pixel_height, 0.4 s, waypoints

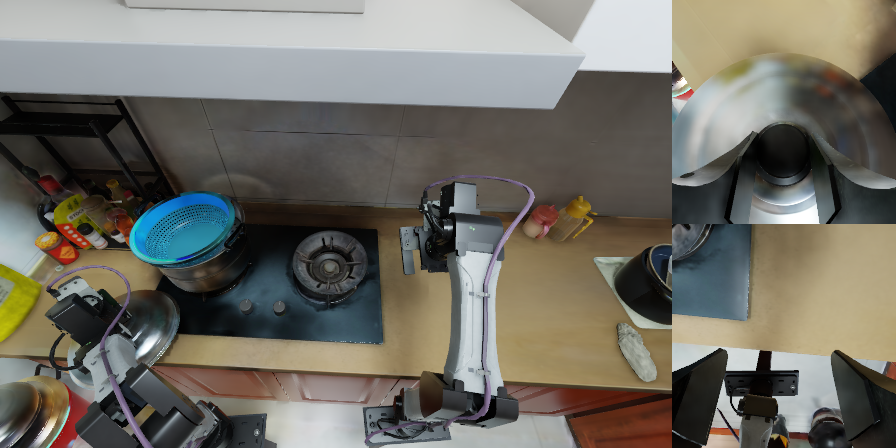R 217 570 356, -1 88 47, 100 -2 6, 87. L -592 725 297, -67 49 56, 65 2 76, 41. Camera 873, 1 76 65, 100 -1 0

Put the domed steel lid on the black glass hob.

R427268303 L110305141523499509459
